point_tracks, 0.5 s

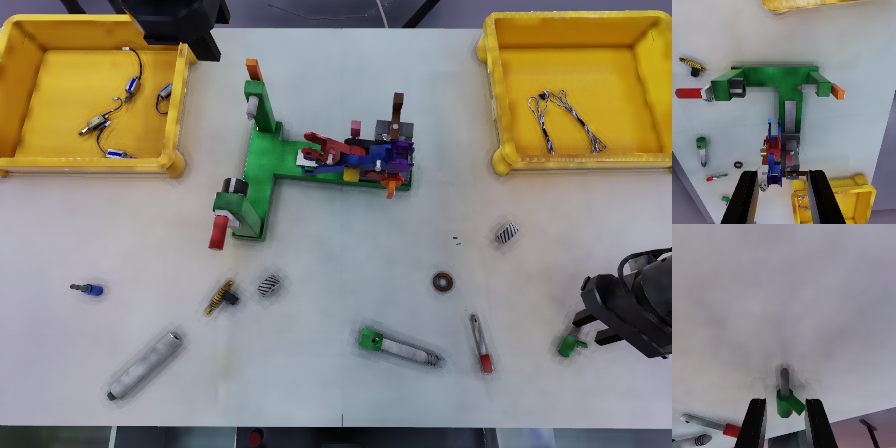R 378 155 545, -23 53 82, 75 63 -20, 25. L -119 -183 354, 7 29 95, 11 -95 28, 33. Camera 602, 0 -29 -96
0: (669.4, 299.2, 0.447)
1: (577.4, 318.2, 0.550)
2: (604.2, 339.0, 0.541)
10: (140.4, -110.7, 0.240)
11: (218.1, 12.1, 0.362)
12: (206.8, 56.3, 0.347)

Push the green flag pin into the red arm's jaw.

0: (661.5, 301.4, 0.456)
1: (572.7, 319.8, 0.558)
2: (598.4, 339.9, 0.549)
10: (140.3, -110.7, 0.240)
11: (218.0, 11.9, 0.362)
12: (206.7, 56.4, 0.347)
